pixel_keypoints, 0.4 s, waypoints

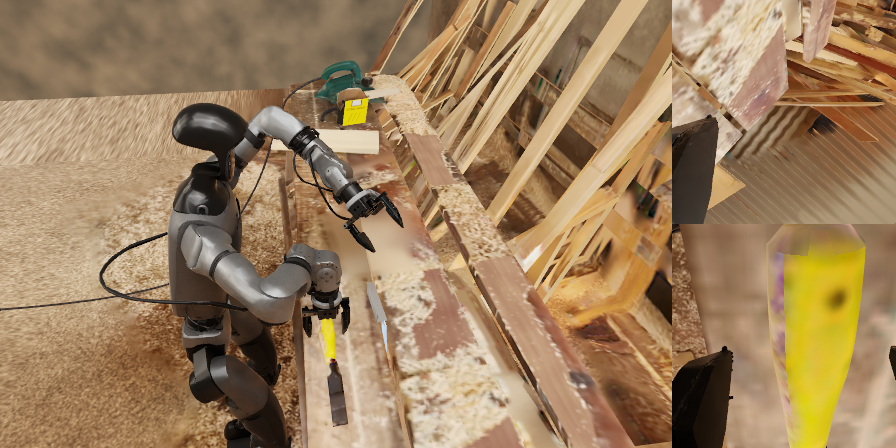R -21 233 1032, 0 84 54, 99 -6 10, 67. L 105 26 1010, 60 78 -20, 66 -62 -42, 80. Camera 829, 0 -80 -59

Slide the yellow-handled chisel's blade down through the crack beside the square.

R490598502473663502509658501 L514454500567495499532540501
